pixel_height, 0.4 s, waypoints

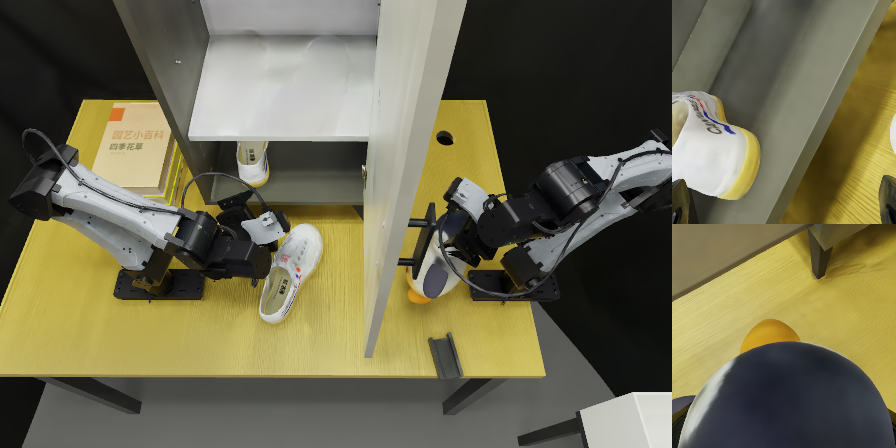R 222 755 425, -52 79 32, 53 1 85, 79. L -154 817 512, 36 37 86, 47 72 -51, 92. Camera 998, 0 86 51, 100 0 0

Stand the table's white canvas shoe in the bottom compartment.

R455232243500500500459 L268226186505535546501
